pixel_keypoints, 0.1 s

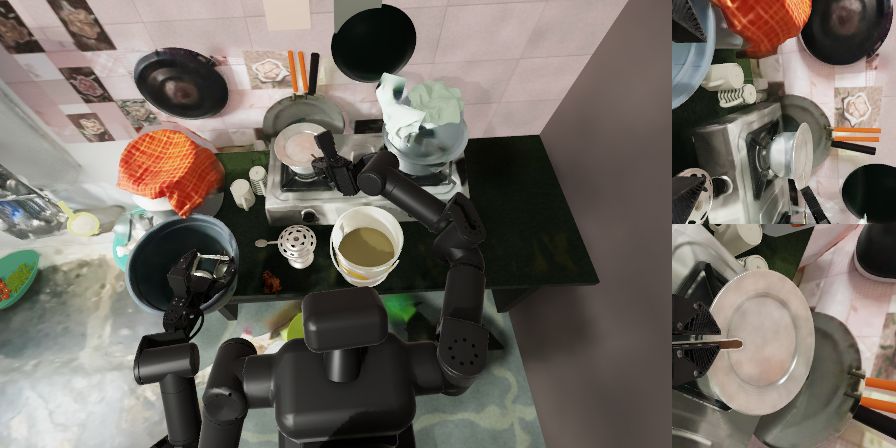R -54 -204 1239, -37 -30 88, 86 -47 20, 10. L -339 76 1083, 19 -70 68, 98 17 -10, 108. Camera 1289, -2 -48 -88

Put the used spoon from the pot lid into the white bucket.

R503423483487419487491414486
